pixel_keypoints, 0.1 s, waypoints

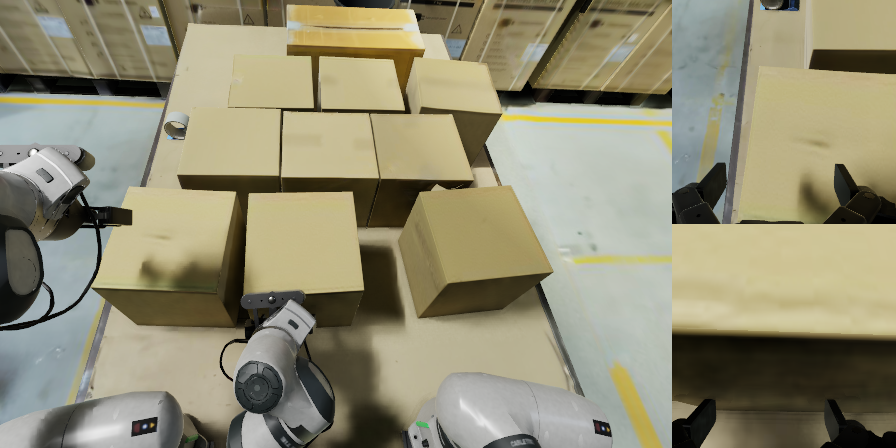R -123 219 851, -4 -3 100, 100 -7 4, 89. L -425 -6 648, -10 6 99, 100 -2 10, 89. Camera 971, 8 -54 -84

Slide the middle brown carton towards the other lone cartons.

R440652506424627506470626505
